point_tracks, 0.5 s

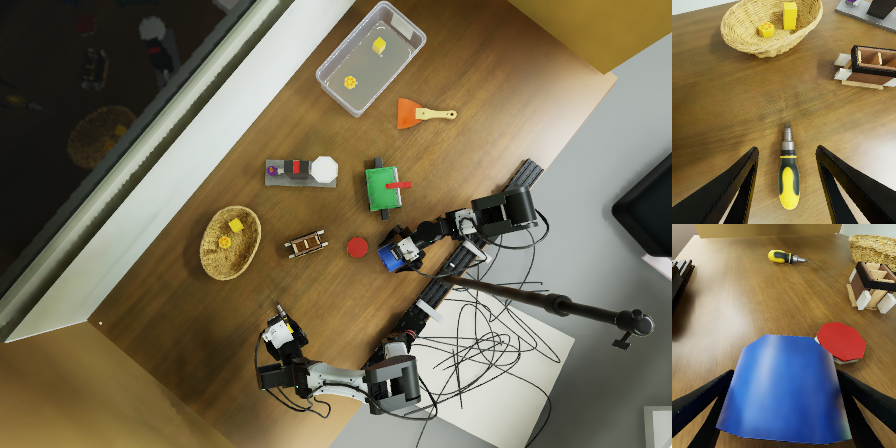R 164 99 1383, -74 50 45, -55 -84 3, 92. L -158 281 1305, -35 -56 76, 86 -50 3, 54. Camera 1424, 0 -6 -100
0: (423.4, 237.5, 1.329)
1: (400.7, 272.6, 1.381)
2: (380.2, 241.4, 1.384)
10: (291.7, 355.8, 1.215)
11: (291.5, 316.5, 1.306)
12: (268.8, 329.8, 1.304)

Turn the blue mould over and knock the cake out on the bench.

0: (425.6, 237.7, 1.330)
1: (403.9, 273.8, 1.380)
2: (382.5, 242.7, 1.386)
10: (291.7, 355.8, 1.215)
11: (291.6, 316.4, 1.306)
12: (268.7, 329.8, 1.304)
